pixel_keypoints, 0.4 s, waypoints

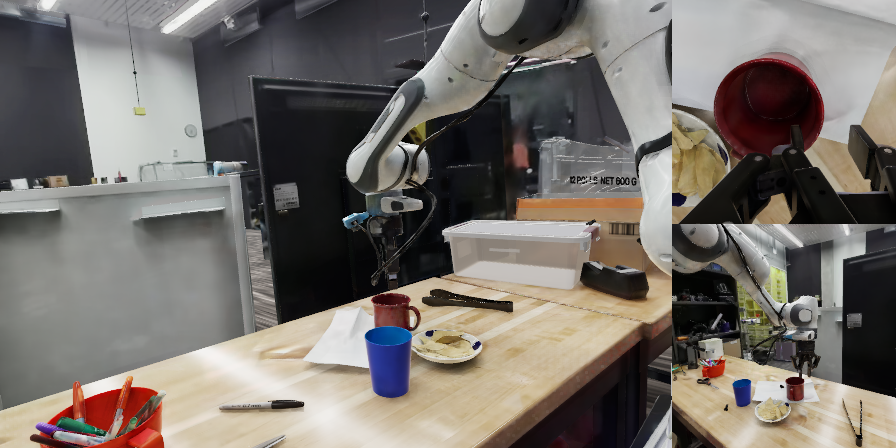R 132 141 944, 9 100 3, 0 -3 100, 39. Camera 373, -7 -99 -13

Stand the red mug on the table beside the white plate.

R550517511555594503551588510
